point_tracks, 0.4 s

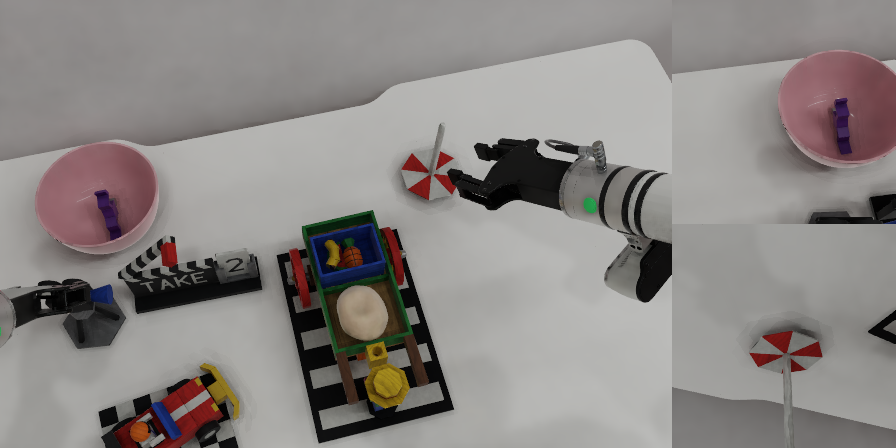R 153 -65 763, -57 -23 79, -69 65 -31, 40. L -296 72 702, -4 -4 100, 100 -8 3, 59. Camera 804, 0 -46 -89
0: (564.2, 186.0, 0.668)
1: (490.9, 148.9, 0.772)
2: (456.7, 182.7, 0.754)
10: (-10.0, 315.1, 0.583)
11: (83.8, 291.1, 0.704)
12: (5.8, 297.5, 0.701)

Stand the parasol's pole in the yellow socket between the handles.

0: (571.3, 172.2, 0.684)
1: (497.3, 132.2, 0.785)
2: (463.0, 164.2, 0.765)
10: (-9.8, 315.0, 0.583)
11: (84.7, 291.0, 0.704)
12: (5.4, 297.3, 0.701)
